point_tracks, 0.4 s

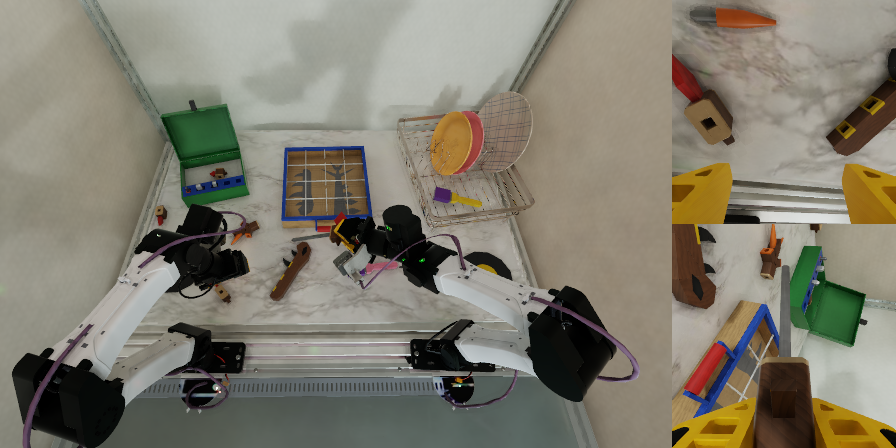R 12 22 771, -80 -19 57, -36 -61 -70, 22. L -258 123 780, 15 34 93, 93 -36 -2, 55. Camera 854, 2 -51 -86
0: (384.9, 244.4, 0.703)
1: (343.8, 238.2, 0.786)
2: (337.8, 227.9, 0.757)
10: (204.1, 263.3, 0.669)
11: (244.7, 268.8, 0.780)
12: (216.0, 279.7, 0.781)

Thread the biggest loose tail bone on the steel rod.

0: (384.9, 244.4, 0.703)
1: (342.4, 235.6, 0.779)
2: (339.5, 230.6, 0.765)
10: (198.1, 269.5, 0.697)
11: (227.1, 277.2, 0.816)
12: (199.2, 298.3, 0.785)
